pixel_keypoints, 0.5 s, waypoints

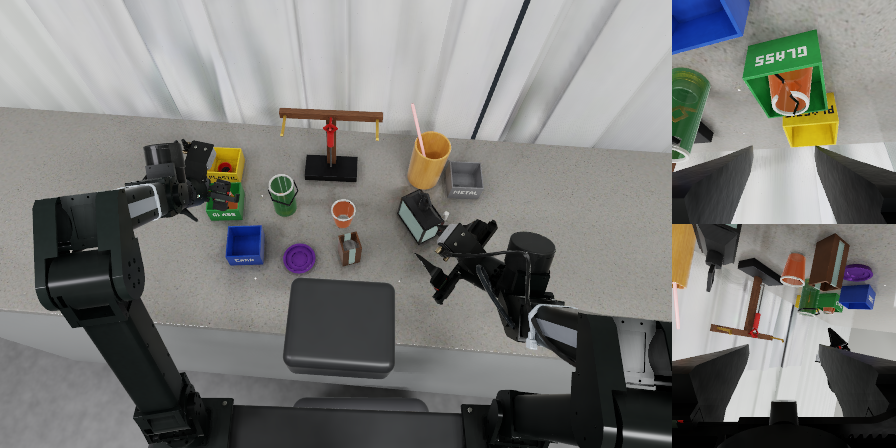R 176 36 791, -64 -39 66, -63 76 -16, 66. L -264 -74 921, 14 -14 98, -97 -21 11, 47. Camera 920, 0 -45 -89

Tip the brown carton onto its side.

R610512605558496597554552583 L336550374355501382390517377
